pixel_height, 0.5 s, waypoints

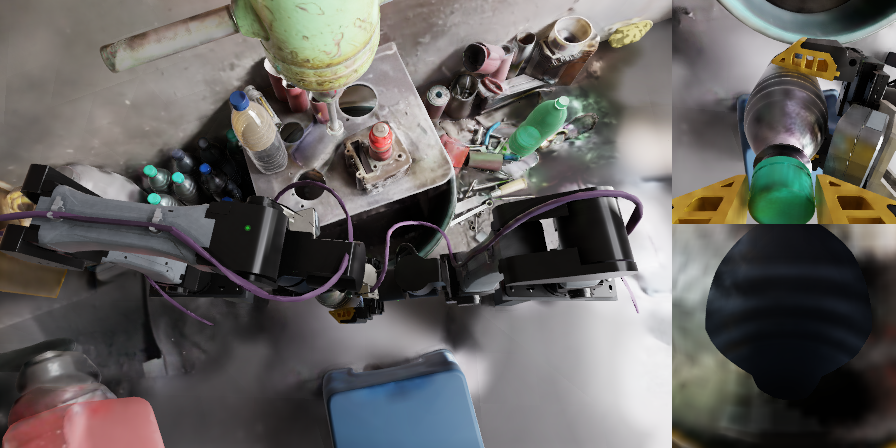R -75 742 95, -96 26 -6, -6 0 100, 68. L -87 620 96, 14 99 0, 97 -14 19, 30. Camera 812, -9 95 29, 100 9 0

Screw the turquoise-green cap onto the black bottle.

R333290078500500503489 L320280192513582500495
